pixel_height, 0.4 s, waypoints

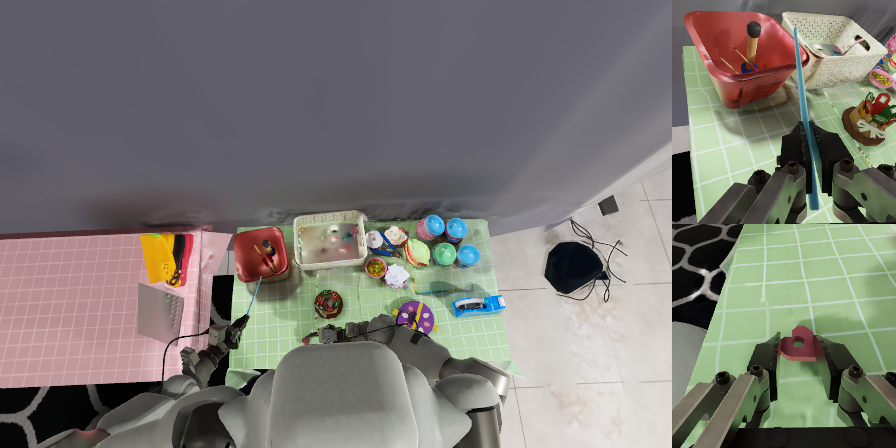R -119 1460 124, -82 57 -4, -1 5 100, 29. L -303 1314 186, 45 51 73, 89 -33 -31, 4. Camera 1486, -1 93 36, 100 1 0

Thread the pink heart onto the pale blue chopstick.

R303337070483519494472 L247317172500500500496
